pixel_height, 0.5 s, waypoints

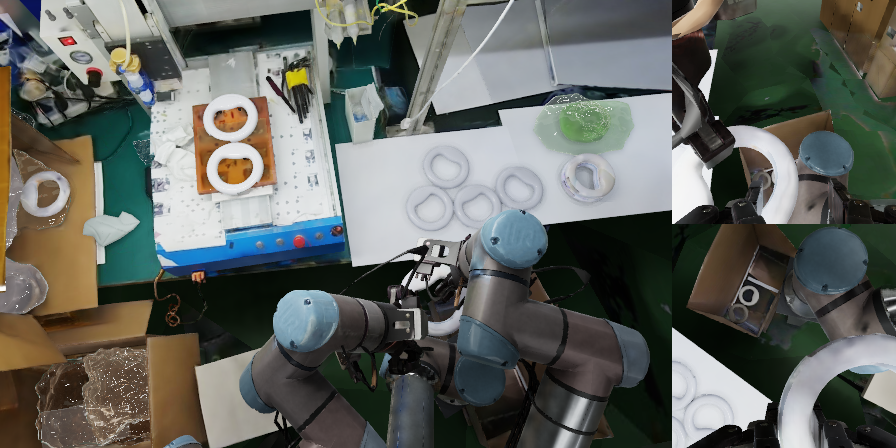R 226 848 137, 0 100 0, -73 0 -69, 28. L 155 801 36, 65 76 -1, -2 0 -100, 55. Camera 1220, 0 96 28, 100 0 0

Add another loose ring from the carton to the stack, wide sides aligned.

R458279372500500500472 L421333442500500500501
